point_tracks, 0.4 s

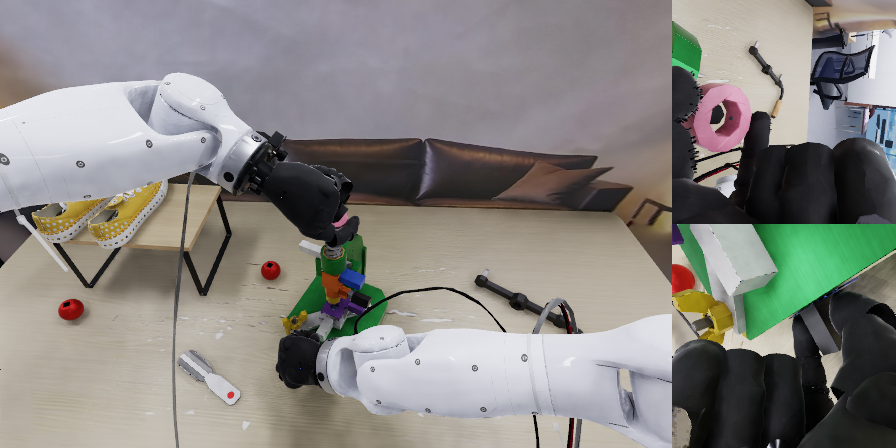R -48 266 692, 15 47 87, 88 33 -33, 16, tips -38 -136 193, -18 -152 191, -42 -128 96, -29 -131 86, -8 -124 83. L 2 -19 552, 33 21 92, 86 34 -39, 43, tips -25 123 204, -15 174 190, -28 134 93, -16 135 89, 2 128 78. Camera 686, -1 -73 -69
0: (294.8, 353.6, 0.588)
1: (302.7, 359.3, 0.698)
2: (318.9, 367.9, 0.686)
3: (-0.038, -0.136, 0.193)
4: (-0.018, -0.152, 0.191)
5: (-0.042, -0.128, 0.096)
6: (-0.029, -0.131, 0.086)
7: (-0.008, -0.124, 0.083)
10: (304.6, 187.6, 0.441)
11: (355.2, 218.6, 0.539)
12: (319.6, 205.1, 0.564)
13: (-0.025, 0.123, 0.204)
14: (-0.015, 0.174, 0.190)
15: (-0.028, 0.134, 0.093)
16: (-0.016, 0.135, 0.089)
17: (0.002, 0.128, 0.078)

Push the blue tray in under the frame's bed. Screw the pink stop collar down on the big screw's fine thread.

0: (294.8, 353.5, 0.588)
1: (302.1, 359.0, 0.699)
2: (319.5, 368.2, 0.686)
3: (-0.037, -0.136, 0.192)
10: (305.6, 195.3, 0.451)
11: (342.6, 219.6, 0.557)
12: (331.5, 215.3, 0.565)
